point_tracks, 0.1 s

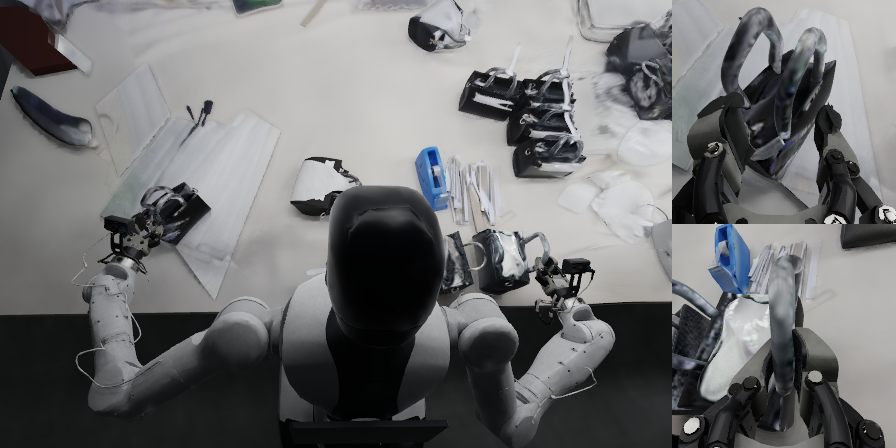R 612 107 1151, -18 -76 62, 97 -1 26, 11. L -553 -10 1158, 20 -79 58, 98 19 -7, 53. Camera 1327, 0 -32 -95
0: (562.0, 294.9, 1.076)
1: (535.8, 260.0, 1.147)
2: (544.3, 259.6, 1.155)
10: (132.6, 253.9, 1.088)
11: (164.1, 223.0, 1.155)
12: (141.2, 218.4, 1.160)

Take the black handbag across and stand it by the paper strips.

0: (560.4, 295.7, 1.083)
1: (535.8, 261.0, 1.155)
2: (541.2, 260.7, 1.161)
10: (135.4, 251.5, 1.098)
11: (166.7, 221.1, 1.165)
12: (143.7, 216.5, 1.170)
